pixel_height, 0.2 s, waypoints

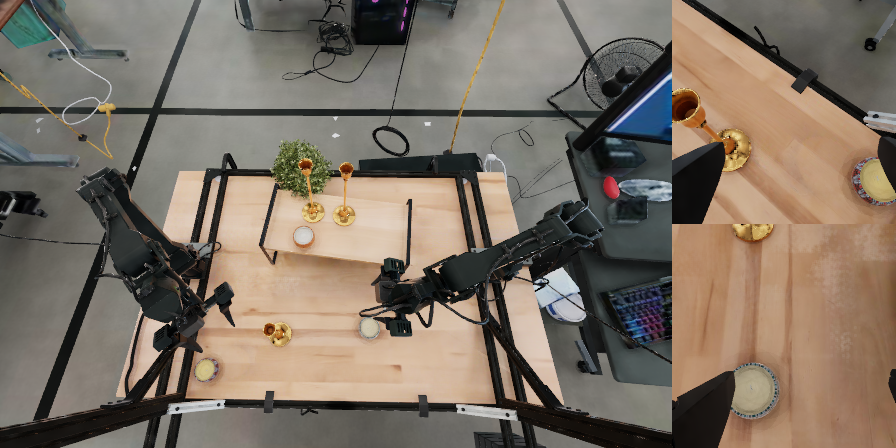R 100 766 135, -59 81 -1, -2 0 100, 79. L -277 717 49, 44 72 -53, -77 0 -64, 79. Camera 928, 0 91 42, 100 0 0

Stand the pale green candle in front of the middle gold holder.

R377306148500492494501 L216335211500500500501
